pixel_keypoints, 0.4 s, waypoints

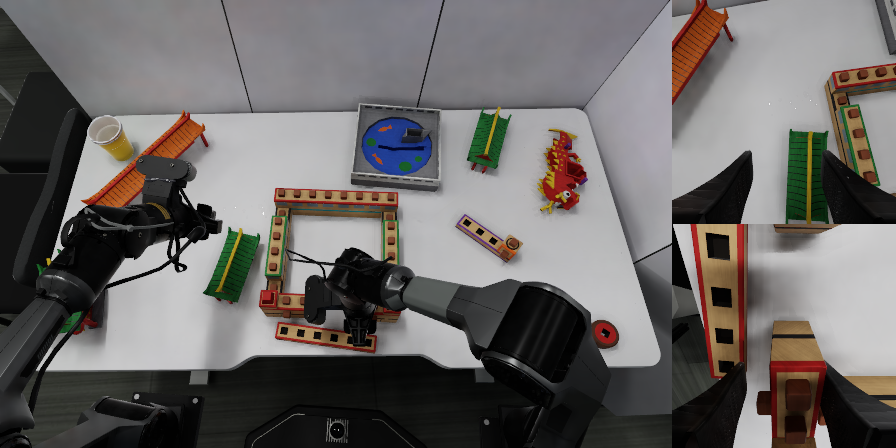R 46 163 807, 11 42 90, 3 -91 42, 51. L -237 -16 729, 11 -11 99, 98 17 -10, 51. Camera 852, -2 -42 -91

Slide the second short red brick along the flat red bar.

R513599453518659457519596461 L323497500382491500339480500
